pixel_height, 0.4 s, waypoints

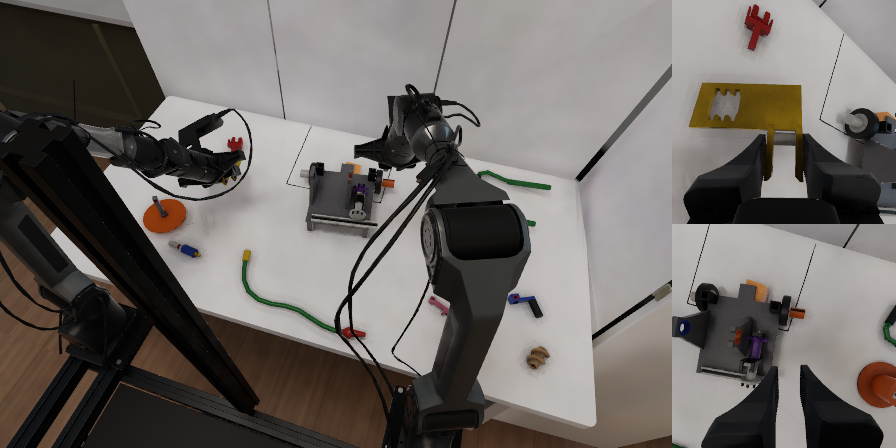R 113 607 572, -3 92 39, 100 3 2, 20. L -245 704 638, 32 78 54, 89 -44 10, 32. Camera 799, 0 82 57, 100 0 0

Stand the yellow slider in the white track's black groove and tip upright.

R393168195502499500503 L226172098502498501468
